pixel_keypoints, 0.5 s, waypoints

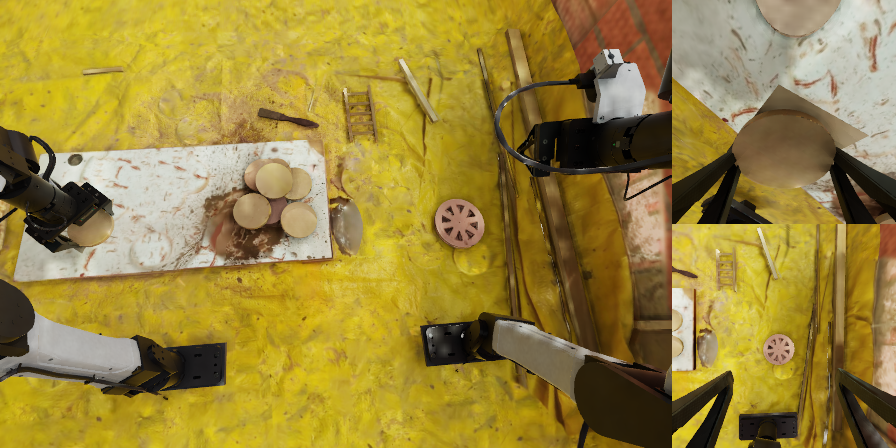R 324 -109 467, -4 -17 98, 100 -8 3, 98. L -505 5 655, -9 36 93, 57 -75 34, 84. Camera 719, 2 -30 -95

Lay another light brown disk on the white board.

R798380500 L171488563241492548206545561
